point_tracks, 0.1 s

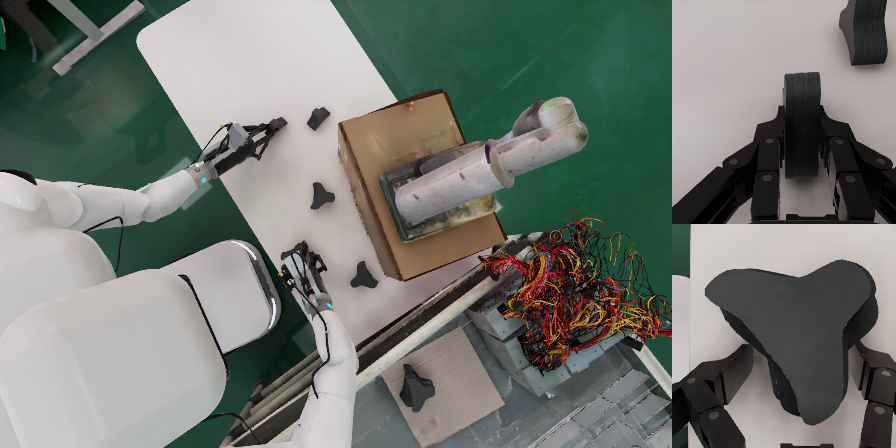R -109 105 1198, -28 -42 86, 86 -50 4, 62. L -194 -292 1213, 67 -58 47, 67 74 -5, 20. Camera 1220, 0 -8 -100
0: (309.0, 280.6, 1.095)
1: (288.1, 265.9, 1.197)
2: (311.8, 252.1, 1.200)
10: (241.8, 147.2, 1.157)
11: (276.9, 132.9, 1.212)
12: (268.1, 123.3, 1.214)

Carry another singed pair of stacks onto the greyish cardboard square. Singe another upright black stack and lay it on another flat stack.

0: (309.0, 280.7, 1.095)
1: (283.1, 268.8, 1.196)
2: (316.7, 249.3, 1.201)
10: (241.8, 147.2, 1.156)
11: (274.7, 130.5, 1.212)
12: (270.4, 125.7, 1.213)
